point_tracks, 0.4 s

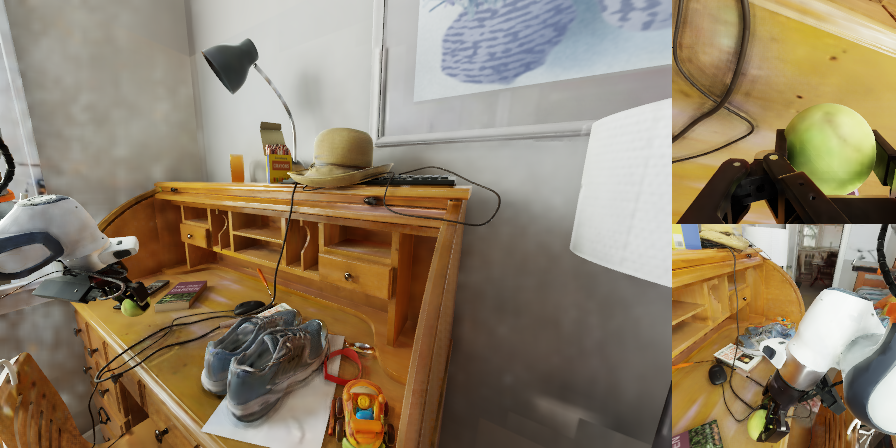R -571 233 658, 6 83 56, -98 -5 19, 59. Camera 437, 1 -98 -19
0: (110.4, 276.2, 0.591)
1: (147.5, 307.3, 0.650)
2: (124.9, 303.9, 0.665)

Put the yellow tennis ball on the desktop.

0: (120.2, 291.3, 0.613)
1: (150.1, 318.9, 0.677)
2: (138.9, 317.1, 0.685)
